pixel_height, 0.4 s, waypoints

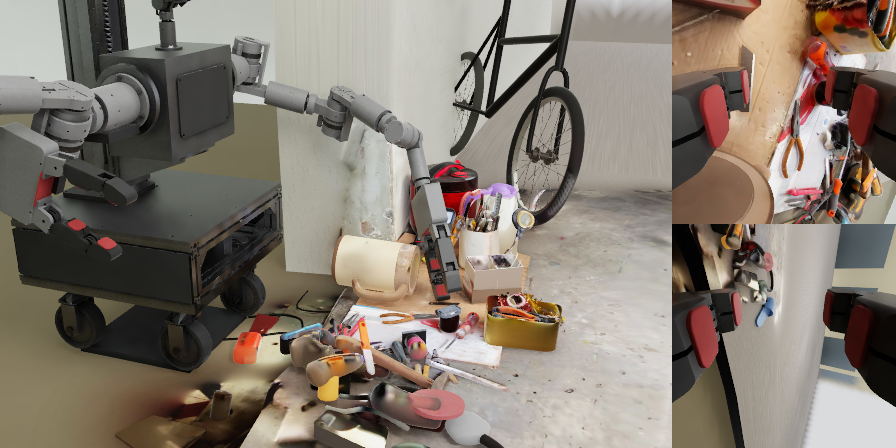R -423 493 1345, 88 36 -29, 35 -93 -11, 106. L 299 851 1803, 19 80 -56, 5 -58 -81, 106. Camera 904, 0 34 94, 100 0 0

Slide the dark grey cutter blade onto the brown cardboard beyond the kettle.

L446285073502500502500
